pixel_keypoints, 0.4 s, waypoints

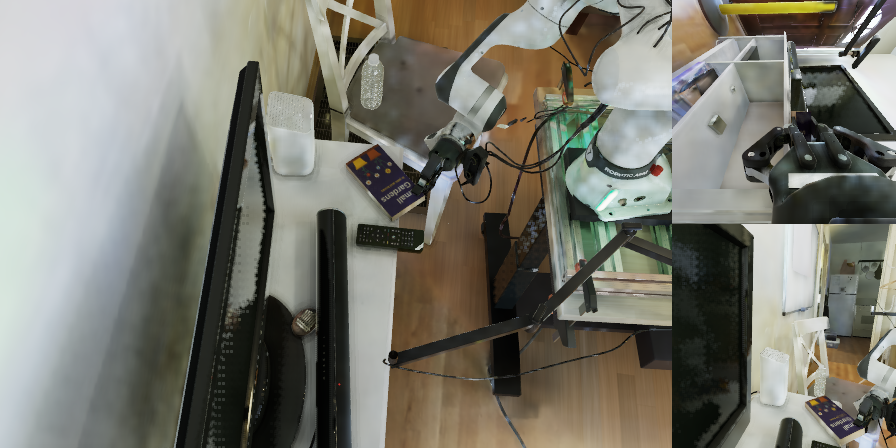R 199 -76 1482, -59 72 -37, 0 -46 -89, 27. Camera 1296, 1 -46 -89

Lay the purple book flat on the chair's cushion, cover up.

R607394482582447473582441489
